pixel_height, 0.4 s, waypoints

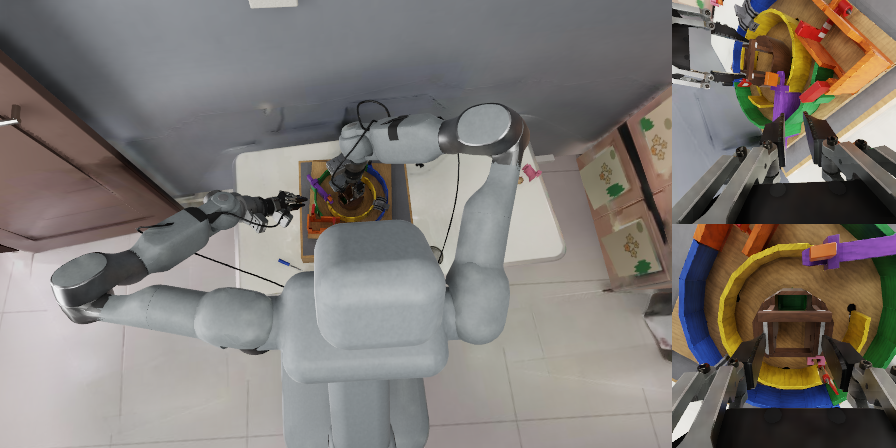R 46 1142 482, -1 100 -1, -54 0 84, 54. L -109 1118 436, 64 67 37, -41 71 -56, 17. Camera 1316, 0 95 31, 100 0 0

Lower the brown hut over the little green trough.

R351192170500501498460 L304202198500500500502
